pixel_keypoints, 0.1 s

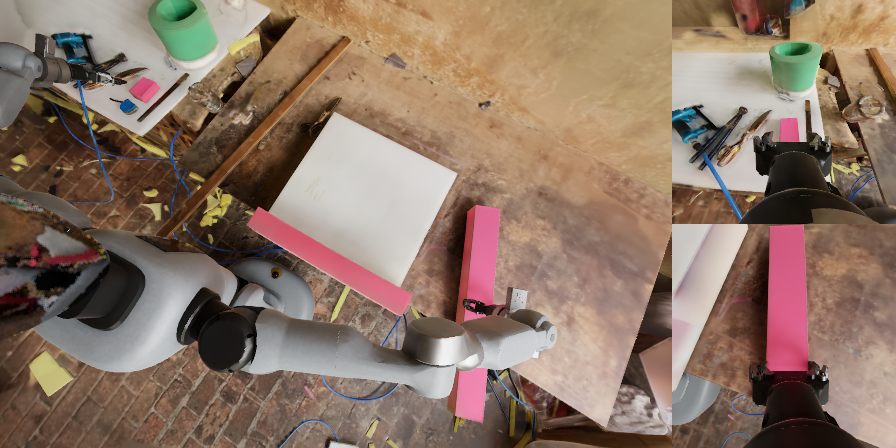R 479 271 991, 5 6 100, 98 21 -6, 83. L -823 -550 1087, 28 -33 90, 89 44 -11, 80. Camera 1072, 0 -26 -97

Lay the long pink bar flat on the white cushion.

R657631489630615489649621491 L249275500294291499271274501
